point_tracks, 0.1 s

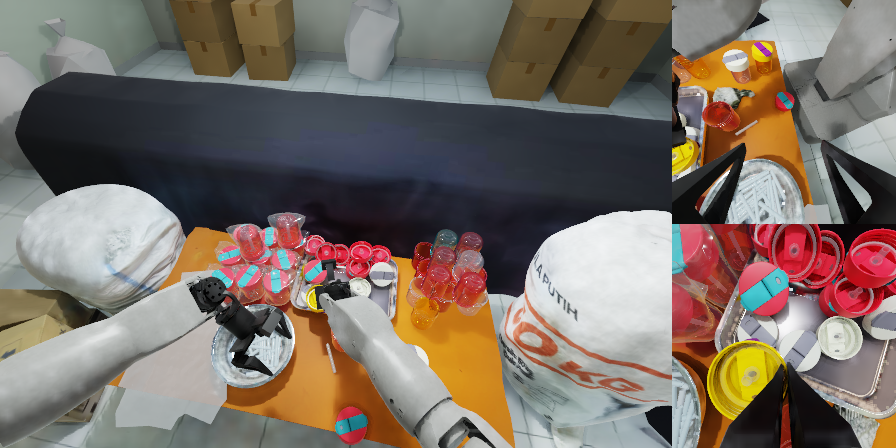R -16 221 947, -10 19 98, 98 -13 12, 4. L -132 293 687, 65 70 28, -36 61 -70, 89. Base. Camera 965, 0 -66 -75
0: (334.5, 295.9, 0.830)
1: (327.1, 294.9, 0.946)
2: (334.7, 293.7, 0.949)
10: (238.9, 320.4, 0.654)
11: (265.4, 376.0, 0.648)
12: (289.3, 332.3, 0.725)
base: (0.000, 0.000, 0.000)

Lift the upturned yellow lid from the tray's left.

0: (336.8, 295.7, 0.805)
1: (327.6, 293.9, 0.920)
2: (334.0, 293.0, 0.923)
10: (238.9, 320.4, 0.654)
11: (265.3, 376.3, 0.648)
12: (289.5, 332.1, 0.725)
